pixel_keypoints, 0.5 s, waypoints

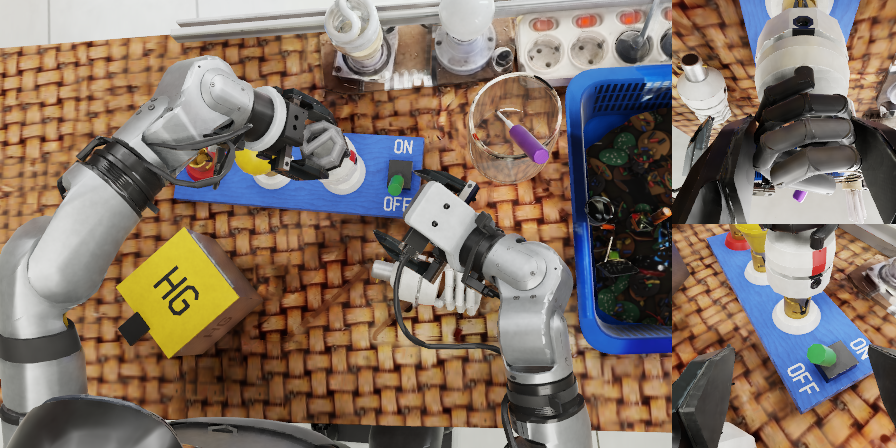R 72 -20 764, -65 -40 65, 56 -83 3, 73. L -12 -82 754, 63 20 75, 14 -98 14, 52. Camera 853, -18 -15 -97

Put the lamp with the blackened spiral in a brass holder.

R651544500543523500588423500 L408333500495332500483443499
